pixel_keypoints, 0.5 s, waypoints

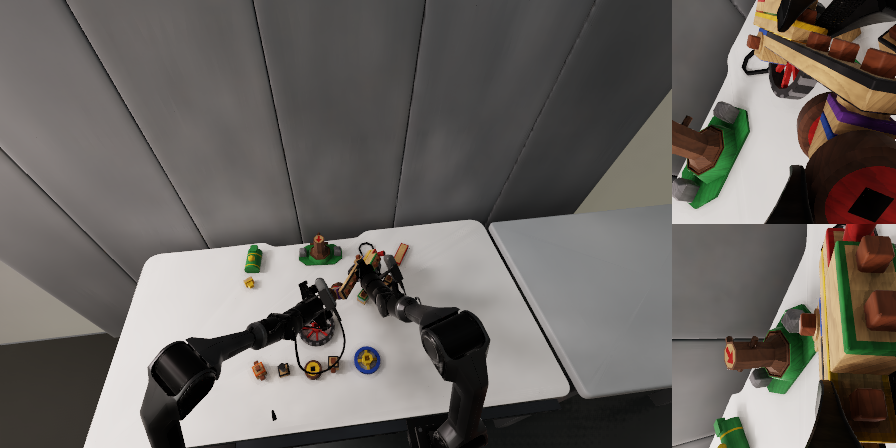R 85 153 1017, -22 -21 95, 43 86 29, 31. L -25 217 952, 48 -13 87, 49 86 -15, 51. Camera 1007, -3 -65 -76

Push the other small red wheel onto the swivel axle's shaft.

R539595499525568504527576495 L469631501494616504489602498
